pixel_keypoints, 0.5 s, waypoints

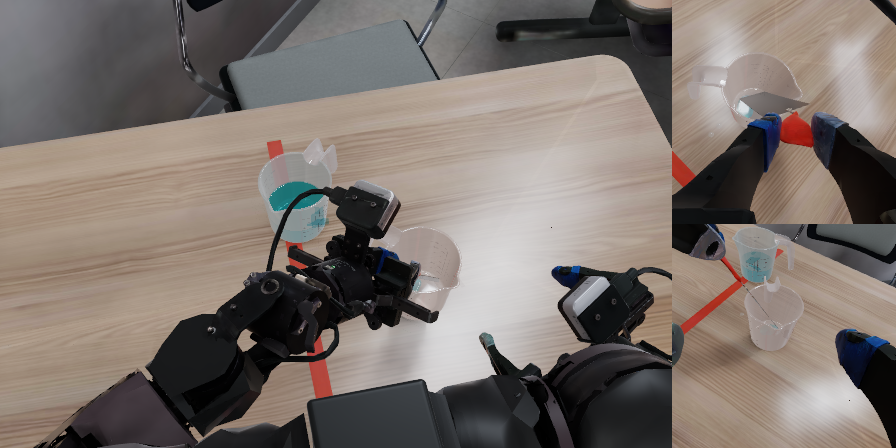R 181 80 842, -59 -44 67, 75 -60 26, 94. L 69 43 883, 57 -15 81, 79 34 -50, 19. Camera 953, 0 -54 -84

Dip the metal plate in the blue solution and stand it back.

R784725500 L500606509579577509553559506
